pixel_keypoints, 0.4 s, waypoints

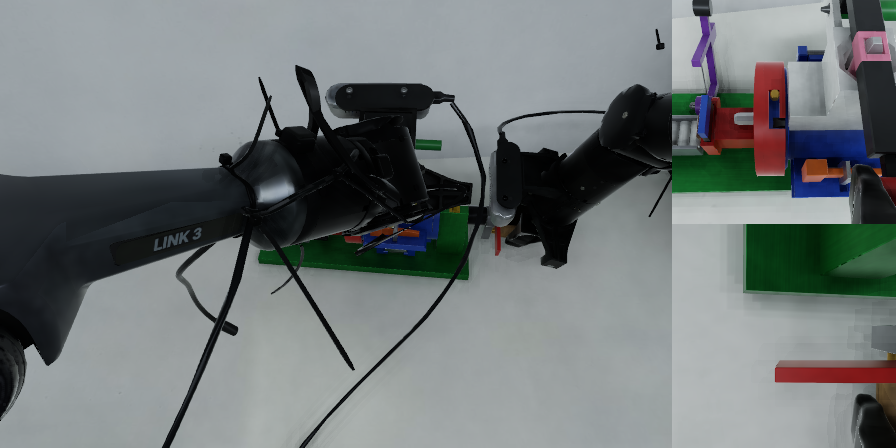R 222 9 689, -25 43 87, 13 -87 47, 15. L 58 -30 571, 14 -2 99, 99 6 -14, 14. Camera 547, -5 -69 -72

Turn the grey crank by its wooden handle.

R740444498679531499679500495 L550450500570458501543455499
